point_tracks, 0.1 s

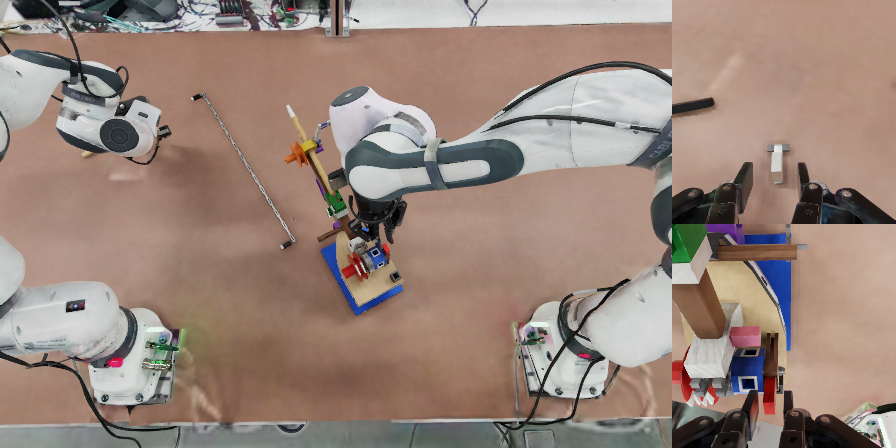R 109 37 889, 24 73 64, 88 -45 17, 22. L -534 -244 1154, -26 -18 95, 89 -42 16, 37. Camera 1042, -1 -34 -94
0: (374.8, 199.7, 0.812)
1: (376.5, 245.0, 0.886)
2: (392.6, 236.5, 0.893)
10: (143.6, 139.1, 1.040)
11: (161.4, 136.1, 1.159)
12: (142.2, 143.6, 1.149)

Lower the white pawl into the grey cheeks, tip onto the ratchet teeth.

0: (376.3, 174.7, 0.787)
1: (373.6, 225.9, 0.854)
2: (391.0, 219.7, 0.861)
10: (145.4, 139.6, 1.058)
11: (163.1, 136.9, 1.177)
12: (144.8, 144.7, 1.168)
